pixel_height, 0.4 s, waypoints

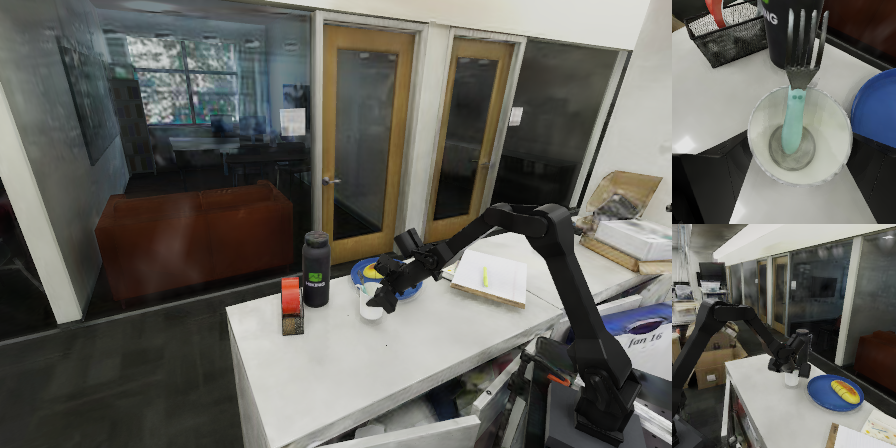R 121 550 769, -65 71 26, 37 0 93, 67. Camera 622, 1 39 92, 100 -3 0

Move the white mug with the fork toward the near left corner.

R339320087500464501493
